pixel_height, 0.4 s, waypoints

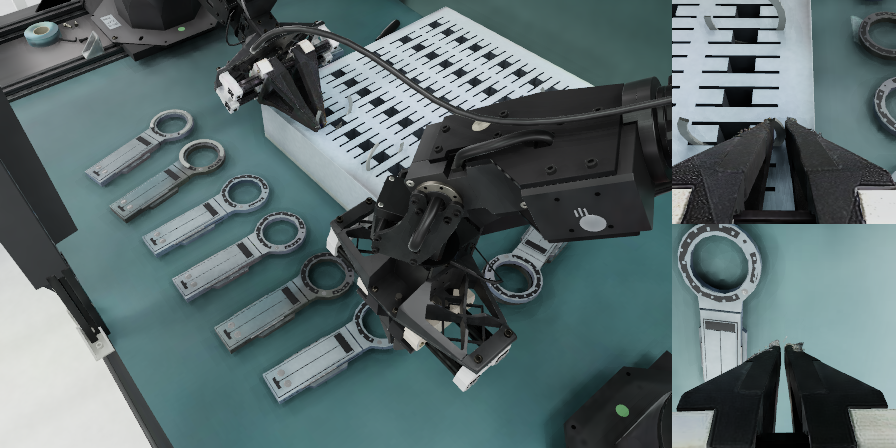R 48 427 233, -5 100 6, 63 7 -78, 0. L -29 434 519, 58 46 -67, -76 1 -64, 5. Camera 510, -1 77 64, 100 1 0

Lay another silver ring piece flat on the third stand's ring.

R399335083500500500500 L316116082500500500495
